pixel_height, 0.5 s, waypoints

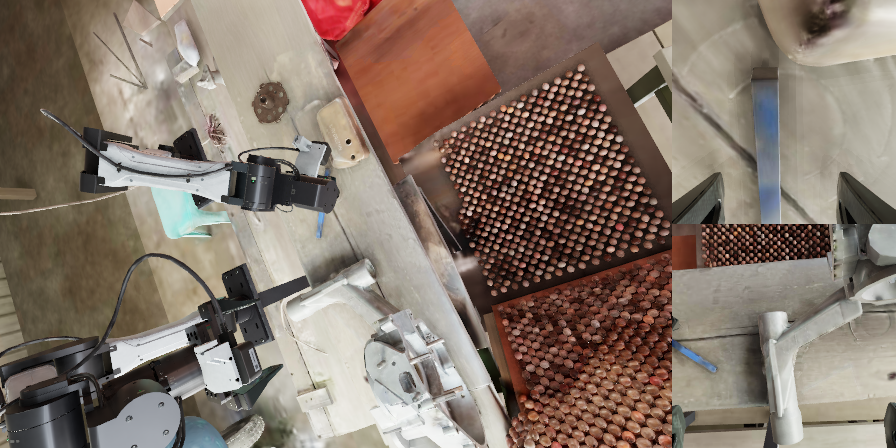R -296 401 -187, 42 89 19, 40 0 -92, 98. L -331 683 36, 2 100 1, 99 -2 -16, 56. Camera 704, -40 91 -5, 91 40 0

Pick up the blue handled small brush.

L323190013499500502499
